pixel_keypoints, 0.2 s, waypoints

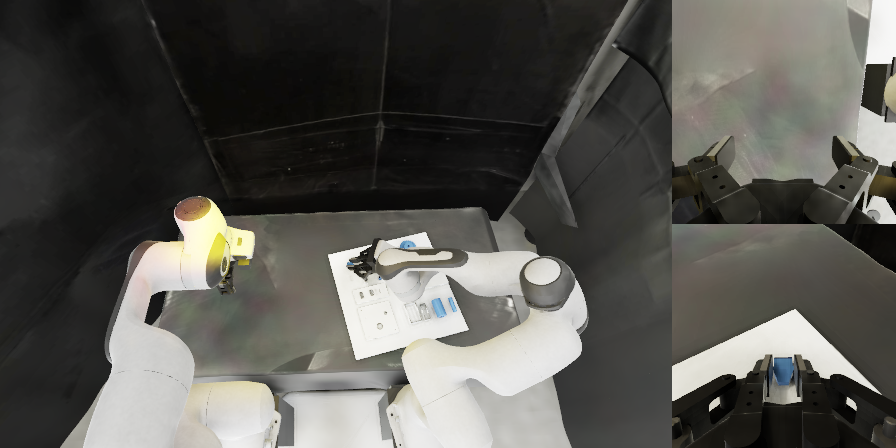R 61 143 1311, -73 11 67, 33 -81 49, 20. L -278 137 991, 0 51 86, 3 86 -51, 85. Camera 1222, -2 -52 -85

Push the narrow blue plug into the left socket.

R544557496516563500518555493
